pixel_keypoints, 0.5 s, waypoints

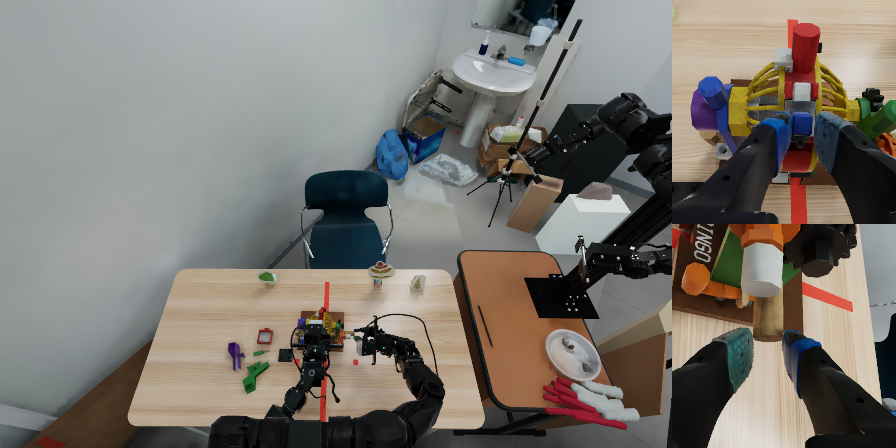R 70 393 1182, -75 -4 66, 3 -100 -3, 15. L -56 353 1114, 4 -34 94, 100 0 -4, 14. Camera 1273, -1 -62 -78

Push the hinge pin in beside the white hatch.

R547677500519668500519659500 L479697491491659492476659492
